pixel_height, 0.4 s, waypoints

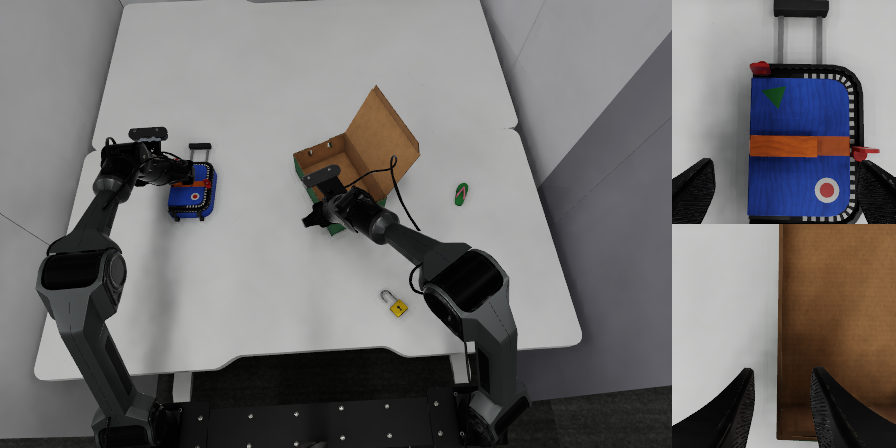R -24 843 451, -23 86 45, 89 1 45, 30. L -385 832 532, 0 91 41, 100 0 2, 82. Camera 939, 0 90 44, 100 1 0

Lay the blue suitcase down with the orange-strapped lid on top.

R331210120499500499501 L173177108500500500499
